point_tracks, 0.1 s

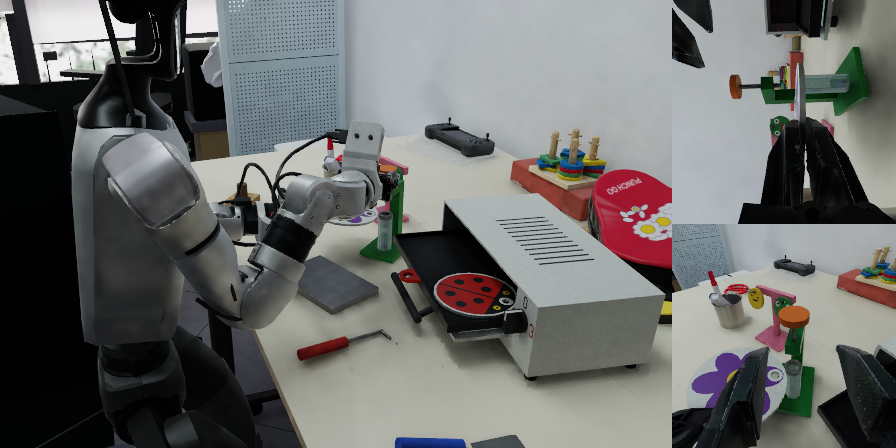R 65 -74 968, 31 -23 92, 95 14 -28, 46. L -24 -10 1031, 96 -2 27, -9 90 42, 4. Camera 510, 0 -91 -42
0: (356.3, 190.8, 0.858)
1: (357.4, 174.4, 0.978)
2: (398.2, 179.2, 0.959)
10: (249.1, 219.5, 0.999)
11: (320.8, 224.4, 1.036)
12: (322.0, 211.3, 1.026)

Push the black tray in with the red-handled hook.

0: (342.6, 214.2, 0.847)
1: (352.2, 193.7, 0.965)
2: (389.4, 198.8, 0.944)
10: (236.9, 214.6, 1.002)
11: (309.8, 218.9, 1.032)
12: (310.5, 207.9, 1.024)
